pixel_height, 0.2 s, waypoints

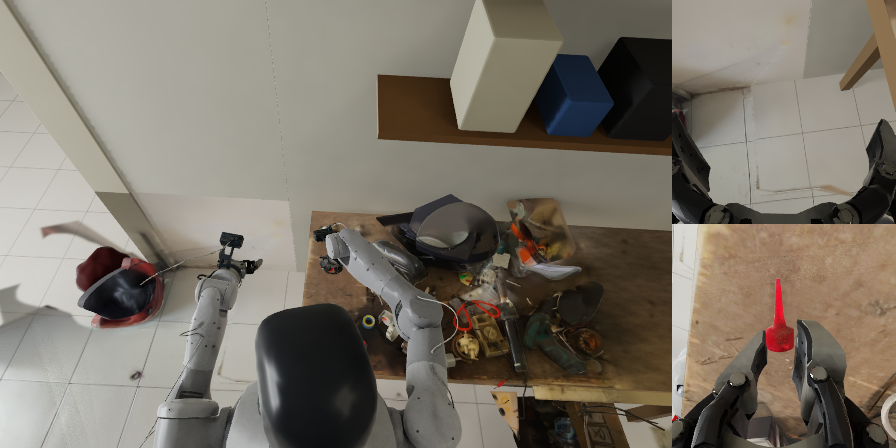R 17 1245 658, -16 97 19, 94 9 32, 19. L -280 1145 642, 10 57 82, 99 4 -14, 126. Camera 1294, 2 83 56, 100 -3 0

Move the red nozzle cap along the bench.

R330269049497519504481
